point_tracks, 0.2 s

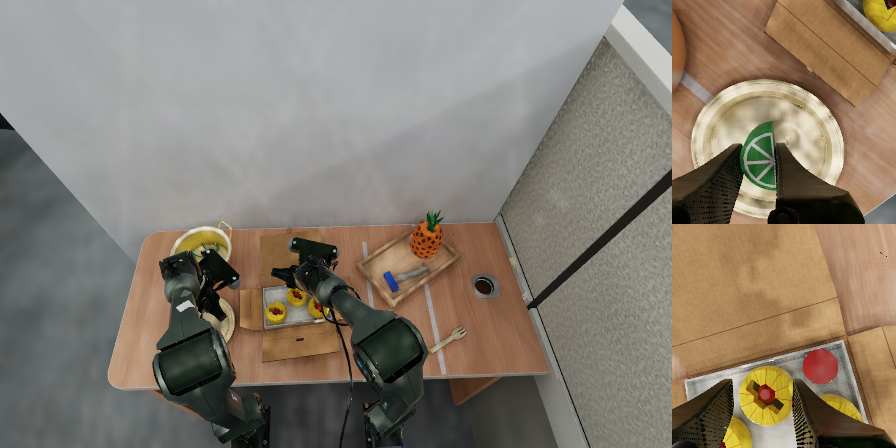R -84 144 998, -19 19 96, 96 22 14, 35. L -314 194 959, -2 50 87, 73 60 -33, 21. Camera 1001, 0 -56 -83
0: (309.0, 277.4, 0.882)
1: (292.8, 277.9, 0.994)
2: (313.9, 282.2, 1.002)
10: (194.2, 285.3, 0.855)
11: (213.5, 308.5, 0.953)
12: (203.3, 297.5, 0.966)

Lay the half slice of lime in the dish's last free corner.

0: (324.2, 282.3, 0.876)
1: (308.0, 282.8, 0.989)
2: (328.9, 289.2, 0.994)
10: (209.8, 284.9, 0.862)
11: (225.5, 307.4, 0.960)
12: (219.1, 298.2, 0.972)
